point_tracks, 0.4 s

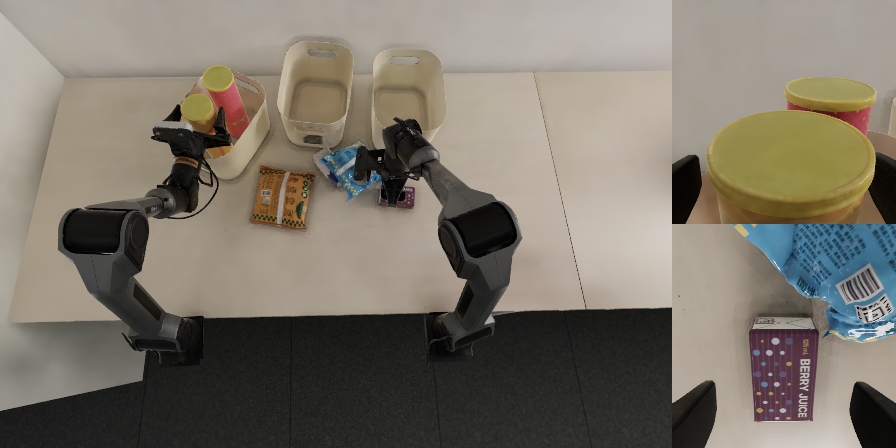R 138 -95 906, 7 31 95, 13 -95 30, 75. L -311 -256 849, 5 -92 38, 100 5 -1, 92. Camera 919, 1 -30 -95
0: (396.6, 162.1, 0.792)
1: (390.7, 203.1, 0.892)
2: (394.0, 167.6, 0.920)
10: (189.5, 157.1, 0.804)
11: (224.3, 113.4, 0.849)
12: (175.6, 111.0, 0.849)

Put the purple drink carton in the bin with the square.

0: (395.1, 174.9, 0.847)
1: (389.9, 212.2, 0.946)
2: (392.5, 178.7, 0.975)
10: (188.6, 158.9, 0.801)
11: (224.5, 115.6, 0.847)
12: (174.3, 113.0, 0.848)
